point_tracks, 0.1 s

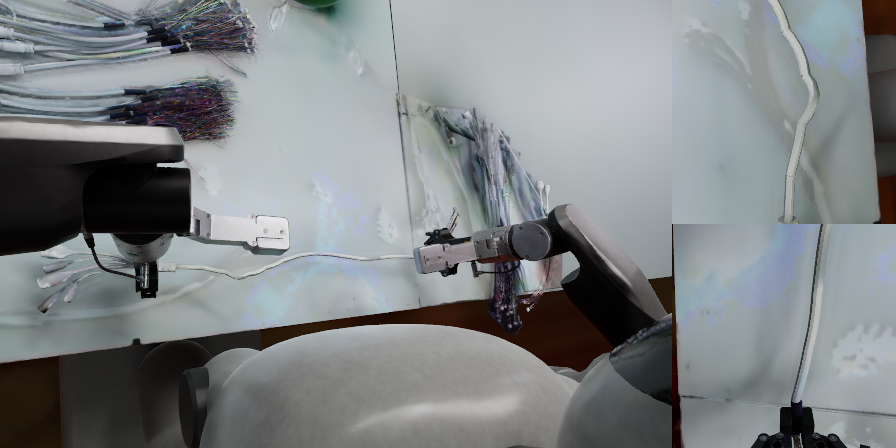R 174 61 849, -54 16 82, -18 -98 7, 7. L -256 58 593, -33 32 89, 10 95 -30, 14. Camera 701, 51 -15 -85
0: (473.5, 248.5, 0.750)
1: (425.7, 261.9, 0.848)
2: (423.1, 248.3, 0.850)
10: (145.1, 242.2, 0.486)
11: (150.0, 278.6, 0.588)
12: (150.6, 254.3, 0.598)

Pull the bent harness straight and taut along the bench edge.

0: (473.3, 241.5, 0.752)
1: (425.1, 253.9, 0.850)
2: (423.0, 243.9, 0.851)
10: (174.0, 234.9, 0.502)
11: (170.0, 267.4, 0.604)
12: (172.6, 253.8, 0.611)
